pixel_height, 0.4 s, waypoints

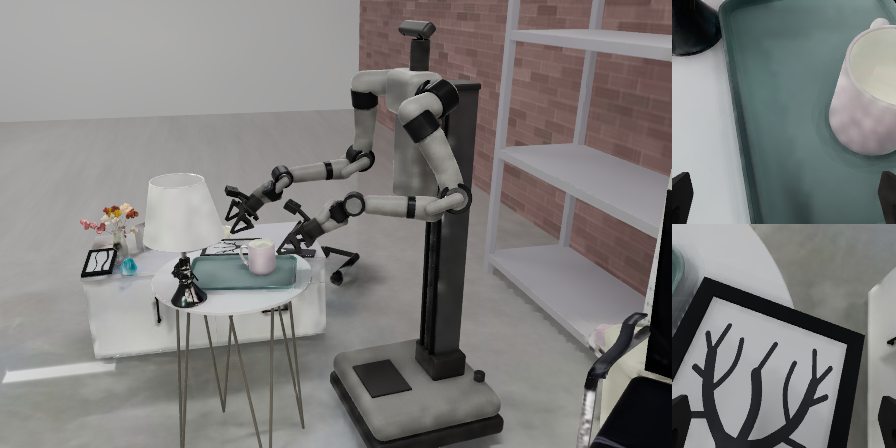R -360 735 2007, -73 67 -14, -33 -17 93, 89. L -151 692 1704, -81 56 14, 19 3 98, 89. Base. Camera 823, 0 34 94, 100 0 0

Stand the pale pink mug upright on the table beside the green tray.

R231225088500500500499 L287238126507520506500 B500500500
